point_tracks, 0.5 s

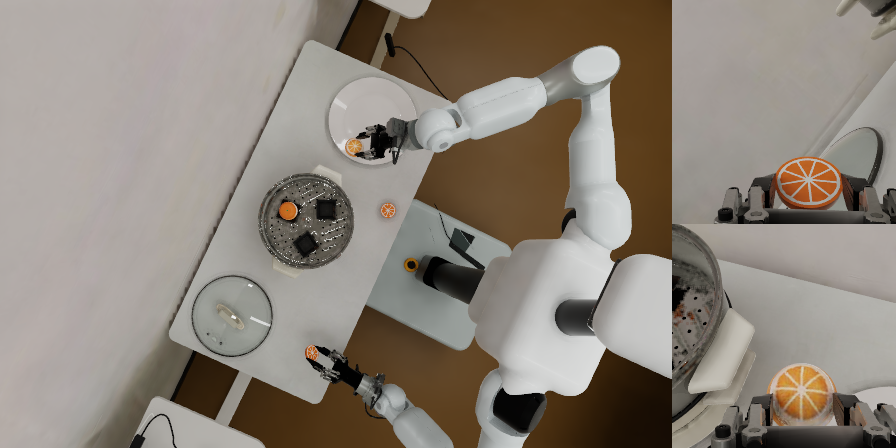R 61 -231 1215, -59 -1 81, 8 -100 5, 47. L -76 419 1315, -86 -50 9, 36 -49 79, 53. Camera 1466, 1 -4 -100
0: (383.7, 140.5, 1.118)
1: (355.5, 157.9, 1.214)
2: (357.2, 135.8, 1.217)
10: (344.6, 373.2, 1.304)
11: (317.1, 345.3, 1.344)
12: (307.8, 362.1, 1.286)

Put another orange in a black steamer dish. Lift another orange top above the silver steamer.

0: (373.3, 153.2, 1.100)
1: (347.3, 172.6, 1.194)
2: (345.0, 153.6, 1.197)
10: (341.0, 370.2, 1.296)
11: (313.6, 342.1, 1.327)
12: (307.0, 354.2, 1.271)
